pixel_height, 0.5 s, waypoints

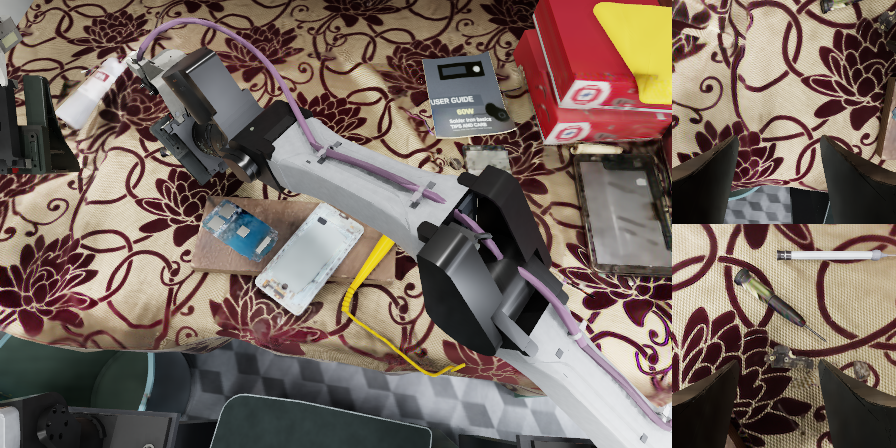R -218 504 370, -64 56 52, 63 -1 78, 60. L -367 397 279, 2 83 56, 100 0 -4, 61. Camera 558, -3 90 43, 100 3 0

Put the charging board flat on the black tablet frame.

R212149042499501500499 L046160161500500500499
